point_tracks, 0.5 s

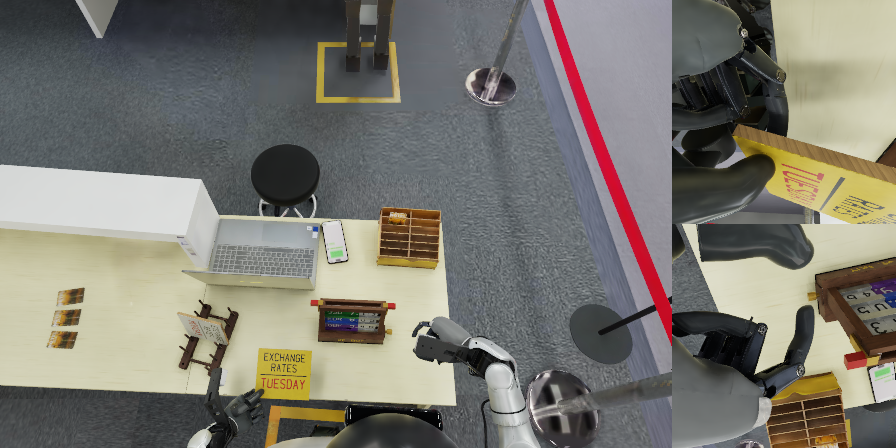R 206 302 1124, -73 40 56, 5 -78 62, 32, tips 69 92 120, 67 123 143, 46 91 76, 21 106 83, 1 113 79. L -204 459 1213, 89 -44 11, 2 -20 -98, 6, tips 58 -116 86, 55 -127 120, 32 -104 59, 13 -114 66, -8 -116 61. Camera 1385, 0 -47 -88
0: (457.6, 329.3, 1.057)
1: (417.0, 351.5, 1.108)
2: (415.7, 332.3, 1.140)
3: (0.069, 0.092, 0.120)
4: (0.067, 0.123, 0.143)
5: (0.046, 0.091, 0.076)
6: (0.021, 0.106, 0.083)
7: (0.001, 0.113, 0.079)
10: (222.5, 411.3, 1.200)
11: (261.6, 390.7, 1.200)
12: (263.0, 389.1, 1.226)
13: (0.058, -0.116, 0.086)
14: (0.055, -0.127, 0.120)
15: (0.032, -0.104, 0.059)
16: (0.013, -0.114, 0.066)
17: (-0.008, -0.116, 0.061)

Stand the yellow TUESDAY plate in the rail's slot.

0: (454.0, 326.5, 1.063)
1: (413.1, 350.6, 1.105)
2: (411.3, 330.9, 1.142)
10: (233.5, 406.2, 1.197)
11: (272.7, 386.4, 1.195)
12: (273.5, 384.5, 1.215)
13: (0.058, -0.115, 0.086)
